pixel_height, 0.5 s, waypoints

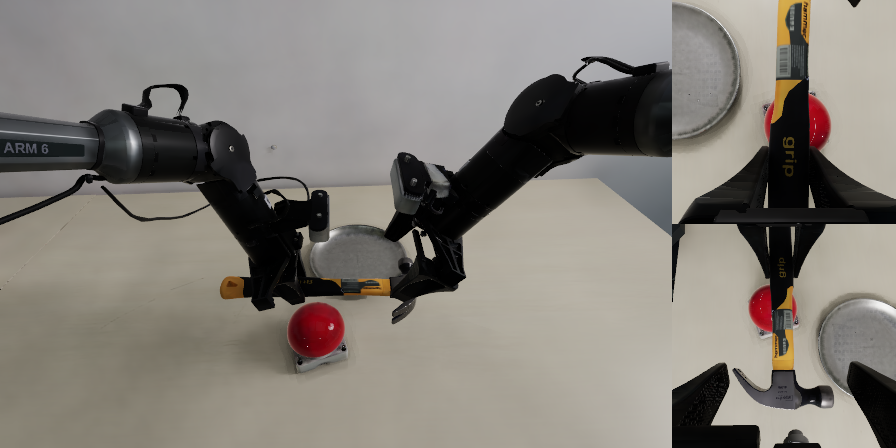R 73 302 289, -55 83 3, 4 0 100, 100. L -67 353 289, 31 95 -2, -1 -2 -100, 31. Camera 477, -2 64 77, 100 3 0

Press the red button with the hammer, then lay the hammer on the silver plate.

R395260175498497501500 L297285127500500499469
